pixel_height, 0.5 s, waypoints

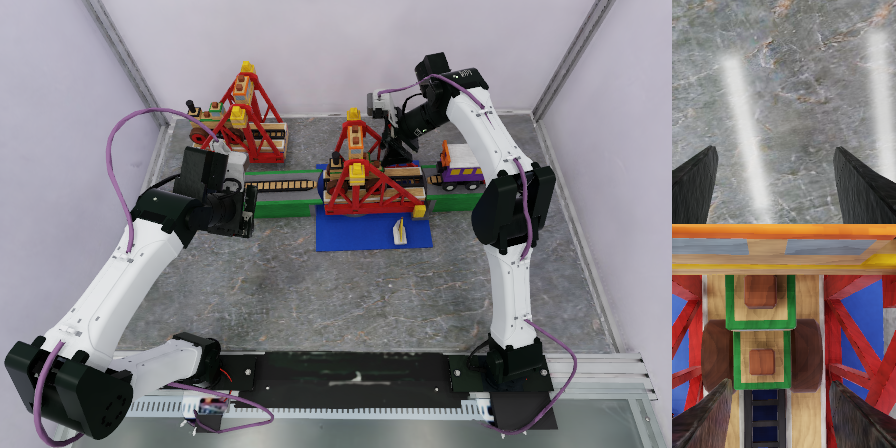R 88 675 565, -76 65 2, 1 -2 100, 47. L -226 669 381, 11 82 56, 98 0 -19, 55. Camera 850, -3 87 49, 100 3 0

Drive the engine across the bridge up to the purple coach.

R408134229490525516482 L238223181500500500501
